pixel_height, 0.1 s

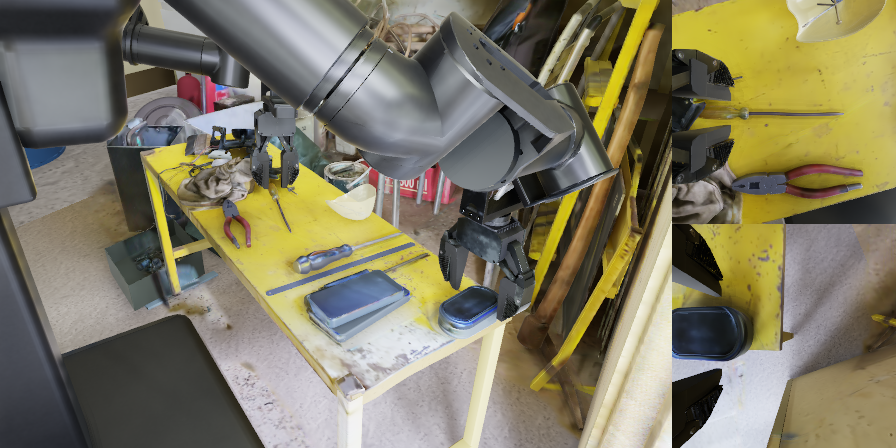R 221 519 624, 0 100 0, 57 0 -82, 82. L -136 499 1029, -4 99 -16, -95 -9 -30, 30. Camera 535, 0 51 86, 100 0 0

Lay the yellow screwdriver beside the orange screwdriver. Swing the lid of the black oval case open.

R476312008500500500498 L275191018500500500497
